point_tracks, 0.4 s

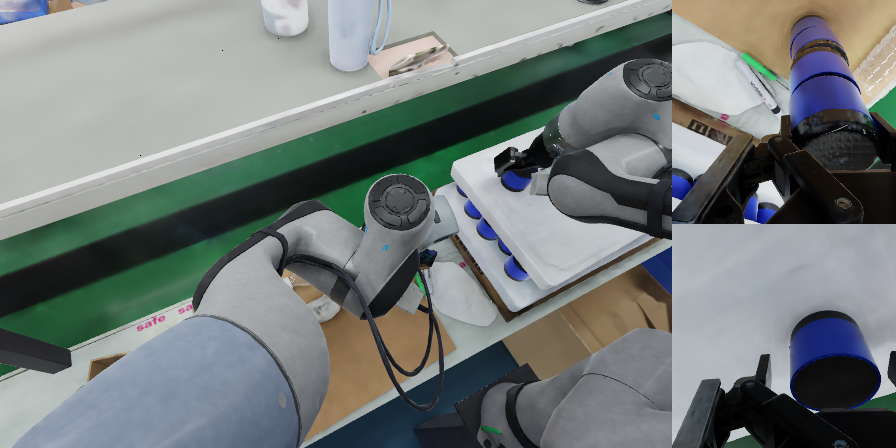R 400 -108 781, 2 21 98, -100 -5 3, 88. L 123 57 725, 15 24 96, -88 -41 24, 59. Camera 852, 0 -50 -87
0: (551.3, 151.6, 0.663)
1: (545.0, 175.2, 0.779)
2: (494.8, 173.1, 0.782)
10: (397.4, 240.3, 0.610)
11: (378.8, 243.7, 0.735)
12: (415.0, 260.6, 0.715)

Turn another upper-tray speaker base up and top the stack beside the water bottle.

0: (550.8, 151.0, 0.664)
1: (544.7, 174.9, 0.780)
2: (494.4, 172.5, 0.783)
10: (397.5, 240.4, 0.610)
11: (387.8, 247.9, 0.730)
12: (405.7, 256.3, 0.720)
